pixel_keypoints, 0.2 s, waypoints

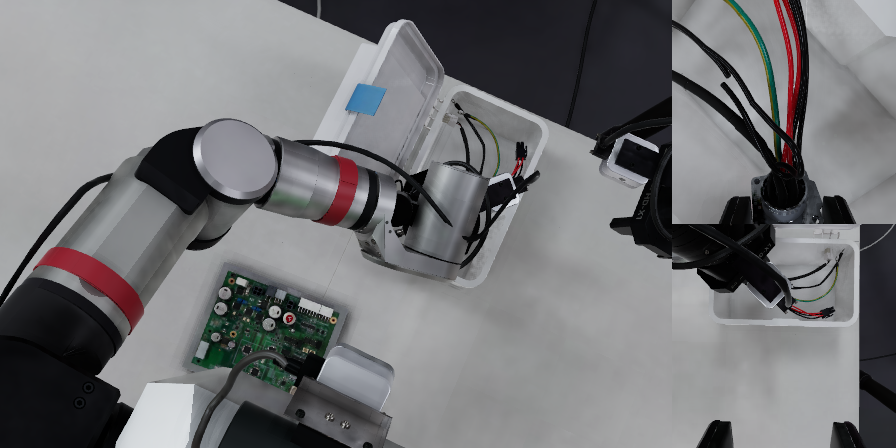R 327 -26 868, -34 -1 94, 41 -90 15, 52. L 135 -16 1092, 10 -7 99, 36 93 3, 35. Camera 1166, 0 -16 -99

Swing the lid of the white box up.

R874460500786512500812418500 L603494513599494512594474512
